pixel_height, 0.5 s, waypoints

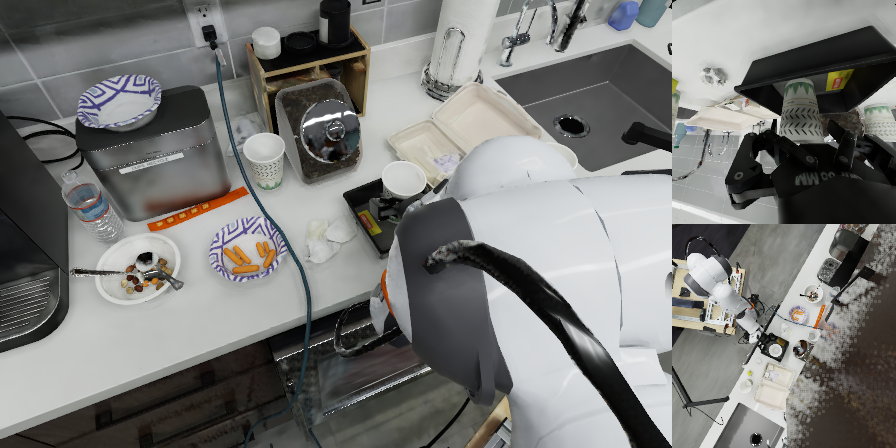R 140 671 557, -7 58 81, -100 1 -9, 88. Camera 758, 0 81 59, 100 0 0

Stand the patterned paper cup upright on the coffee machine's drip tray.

R400193071500498501500
